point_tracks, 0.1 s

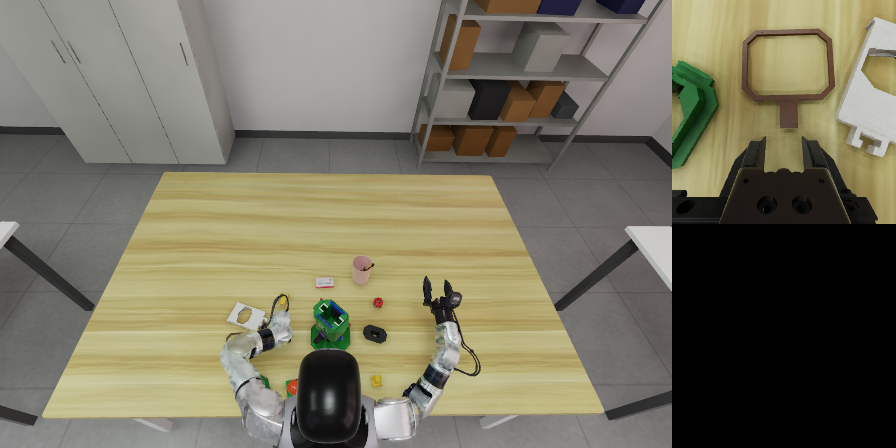R 305 175 984, -1 -81 58, -93 -20 -30, 66. L -248 393 1075, -48 61 63, -8 -75 66, 31. Camera 1116, 3 -65 -76
0: (444.7, 320.5, 0.914)
1: (448.1, 283.6, 0.997)
2: (424.4, 279.4, 0.971)
10: (274.2, 327.8, 1.000)
11: (261.9, 335.1, 1.092)
12: (260.7, 350.3, 1.059)

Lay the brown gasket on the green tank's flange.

0: (444.7, 320.6, 0.914)
1: (448.1, 283.6, 0.997)
2: (424.4, 279.5, 0.971)
10: (273.3, 326.7, 1.000)
11: (260.5, 333.9, 1.092)
12: (259.5, 348.8, 1.060)
